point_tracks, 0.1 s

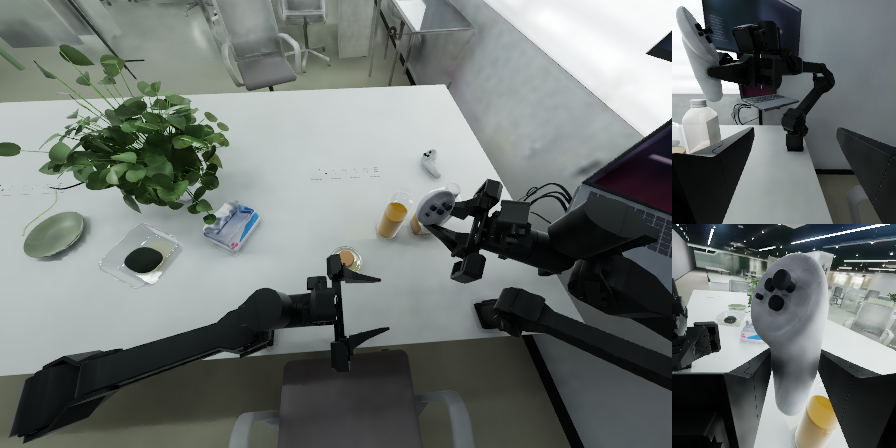R 184 -13 371, -88 -34 32, 43 -85 29, 36. L 77 146 359, 99 -10 -5, 7 88 -46, 78. Camera 603, 0 -47 -88
0: (507.0, 240.1, 0.332)
1: (428.8, 229.5, 0.363)
2: (437.3, 204.8, 0.379)
10: (313.6, 309.0, 0.366)
11: (383.0, 334.1, 0.337)
12: (374.0, 276.8, 0.382)

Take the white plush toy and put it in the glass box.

0: (491.9, 261.7, 0.338)
1: (419.9, 252.3, 0.352)
2: (420.7, 241.9, 0.359)
10: (313.7, 308.9, 0.366)
11: (383.0, 334.0, 0.337)
12: (374.0, 276.8, 0.382)
